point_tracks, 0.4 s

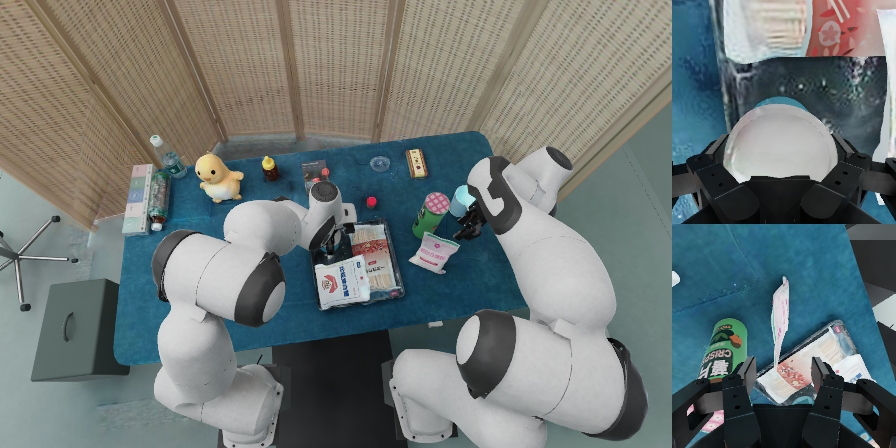R 354 12 1007, -33 45 83, -40 73 -56, 50. L -25 49 1206, 1 40 91, 13 91 -40, 85. Camera 1170, -1 -40 -91
0: (490.6, 207.3, 0.908)
1: (463.8, 219.2, 1.027)
2: (458.8, 237.5, 0.988)
10: (327.3, 224.2, 1.096)
11: (330.5, 253.1, 1.185)
12: (326.6, 224.5, 1.227)

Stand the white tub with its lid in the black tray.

0: (490.6, 207.3, 0.908)
1: (463.8, 219.3, 1.027)
2: (458.8, 237.5, 0.988)
10: (335.5, 219.4, 1.073)
11: (338.1, 249.3, 1.162)
12: (333.8, 220.3, 1.204)
